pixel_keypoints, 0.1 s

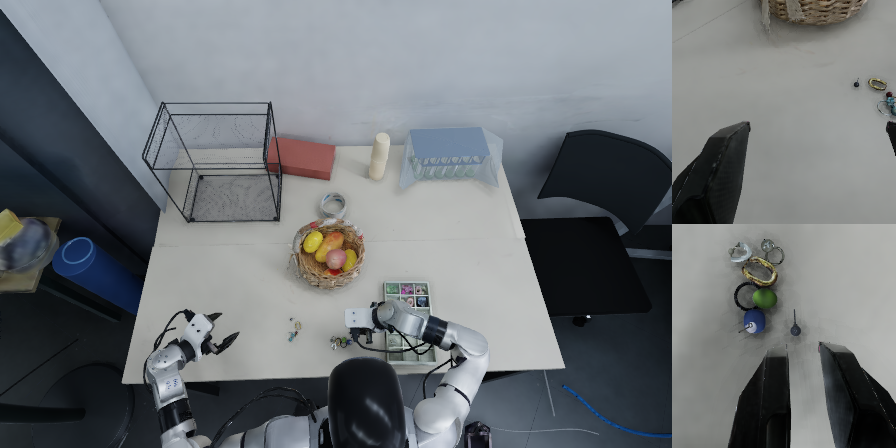R 57 289 997, -52 44 73, -4 -87 49, 14. L -268 249 899, 58 -31 75, 74 59 -32, 63. Camera 1056, 1 -48 -88

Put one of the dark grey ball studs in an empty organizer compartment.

R544642512519665514518651510 L350692500404669499381631501
